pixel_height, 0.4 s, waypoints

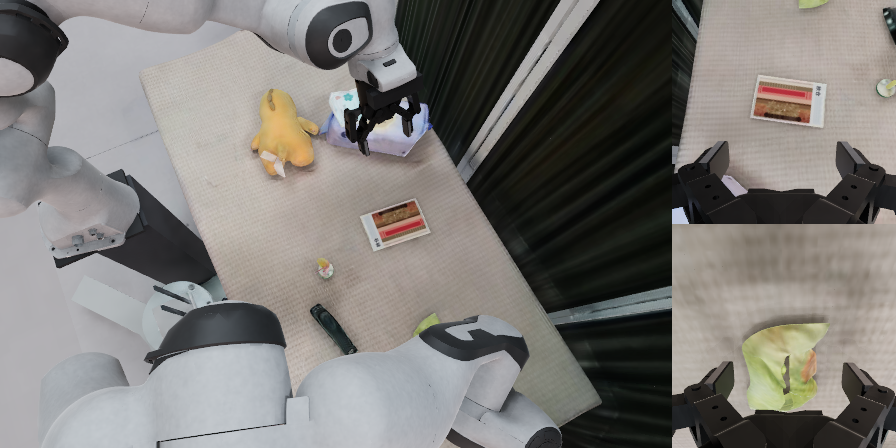R 212 944 13, -20 90 38, -90 -1 -43, 85. L 98 764 410, 21 88 -42, -89 -1 -45, 85. Camera 968, 0 95 30, 100 0 0

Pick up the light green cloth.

R439355014500499499466 L387142204500500500501
